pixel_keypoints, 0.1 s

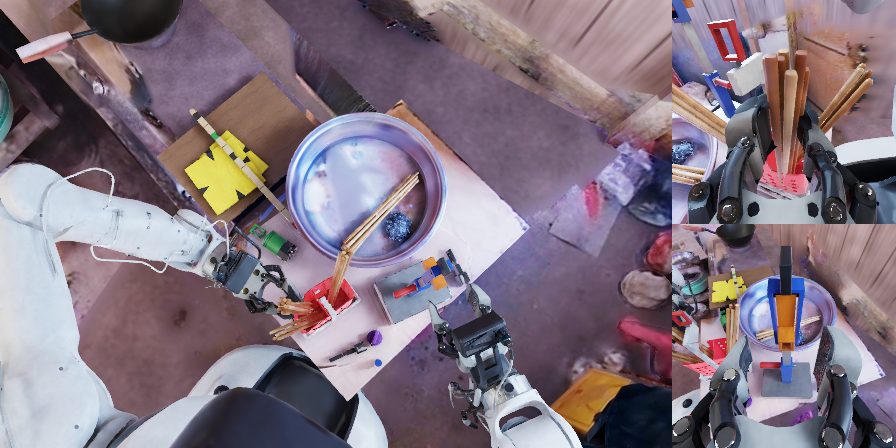R 179 114 848, -39 -80 46, 91 -39 9, 62. L -78 151 981, 85 49 -17, -51 86 -7, 21. Camera 1176, 0 -23 -97

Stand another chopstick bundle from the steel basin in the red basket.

R652713500589625500637592500 L405573506456631506461616505
